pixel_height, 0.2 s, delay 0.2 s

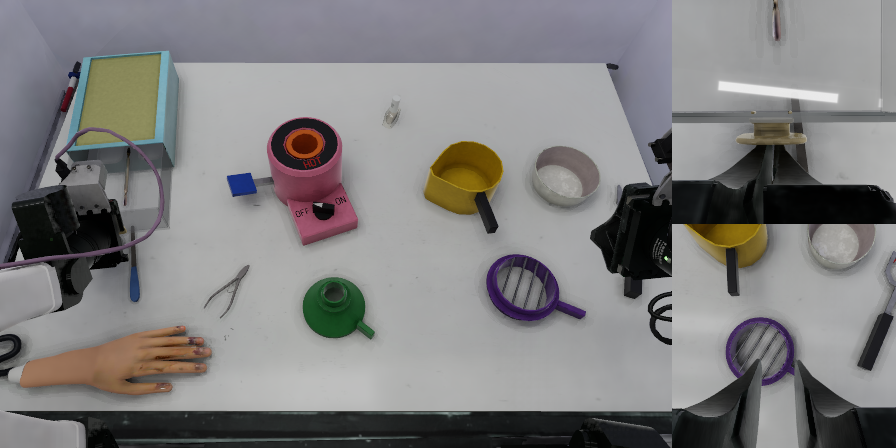R 331 506 287, -9 57 82, 99 0 10, 21. L -357 704 381, -9 65 76, 99 0 12, 0. Camera 727, 0 86 51, 100 -1 0

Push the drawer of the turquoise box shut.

R610232221500500500501 L115196048511498502500
